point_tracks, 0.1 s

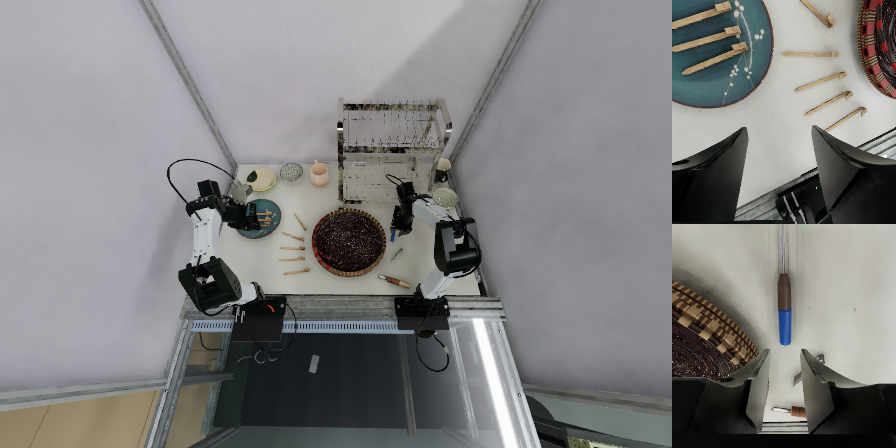R 259 33 1042, -1 29 96, 96 28 -8, 30. L -320 3 925, 38 1 92, 91 17 -38, 61. Camera 979, -2 -50 -87
0: (403.9, 223.6, 0.927)
1: (390.6, 230.0, 1.044)
2: (401.9, 233.3, 1.040)
10: (227.3, 224.4, 0.814)
11: (260.7, 226.6, 0.910)
12: (244.1, 222.8, 0.940)

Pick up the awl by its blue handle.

0: (401.8, 226.6, 0.941)
1: (389.3, 232.6, 1.058)
2: (400.3, 235.7, 1.054)
10: (227.3, 224.4, 0.814)
11: (260.5, 226.5, 0.910)
12: (244.2, 222.9, 0.940)
